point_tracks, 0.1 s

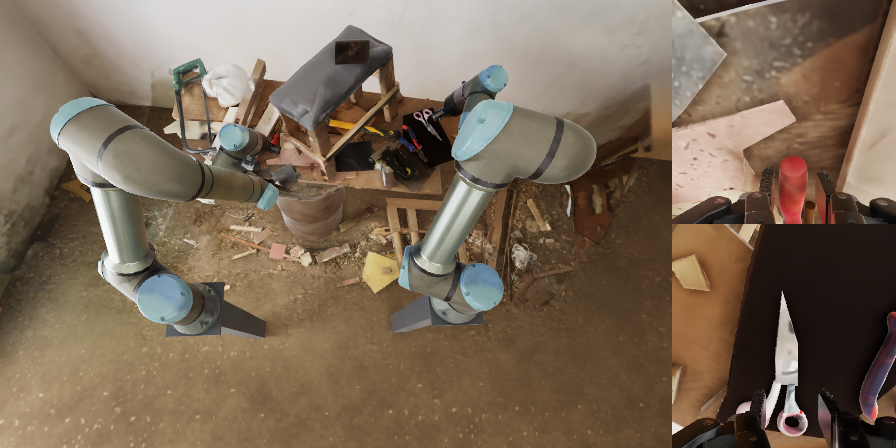R 358 -385 1245, -27 6 96, -82 50 -27, 40. L -241 -282 1254, 15 -13 98, -95 -30 10, 32. Camera 1092, 1 -36 -93
0: (454.1, 105.2, 1.130)
1: (440.4, 114.8, 1.253)
2: (428.0, 121.7, 1.237)
10: (258.0, 143.9, 1.136)
11: (263.7, 145.2, 1.257)
12: (276.8, 149.1, 1.251)

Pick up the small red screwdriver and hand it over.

0: (454.2, 105.2, 1.130)
1: (440.4, 114.8, 1.253)
2: (428.1, 121.6, 1.237)
10: (258.9, 144.2, 1.143)
11: (264.5, 145.5, 1.263)
12: (277.3, 149.4, 1.258)
